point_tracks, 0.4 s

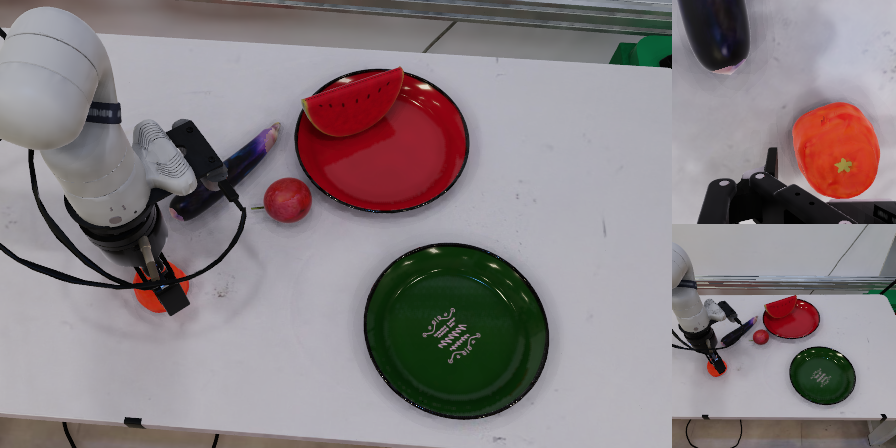R -222 68 844, -1 46 89, 58 72 -37, 87. Camera 813, 0 -47 -88
0: (133.0, 235.0, 0.738)
1: (137.8, 246.8, 0.864)
2: (179.1, 311.3, 0.824)

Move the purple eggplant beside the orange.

0: (156.3, 174.2, 0.736)
1: (156.5, 195.1, 0.862)
2: (201.9, 256.9, 0.822)
